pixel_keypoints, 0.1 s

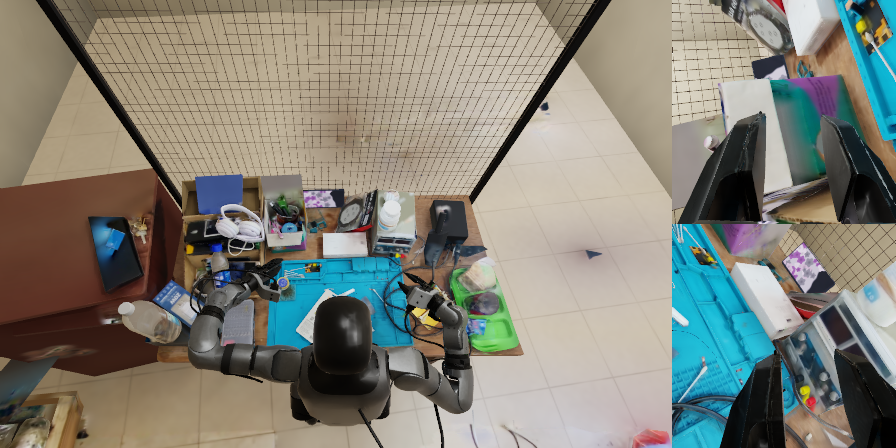R 199 162 1013, -64 -48 60, 47 -86 -19, 28. L -175 125 1064, 63 -40 67, -25 71 66, 30. Camera 1118, 2 -50 -86

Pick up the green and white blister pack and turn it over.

R592619520556590515562574510 L405594498436568498439555486
